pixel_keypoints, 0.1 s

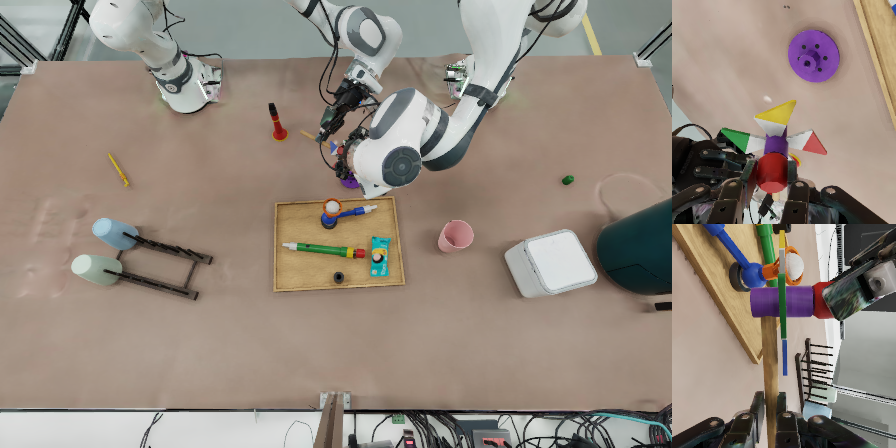R -45 -247 913, -57 80 18, -22 6 -97, 11. L 17 -194 848, -27 -29 92, -41 90 16, 26. Camera 933, -2 -34 -94

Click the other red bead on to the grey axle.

R508319500486373494484371506 L522397519506397514509387519
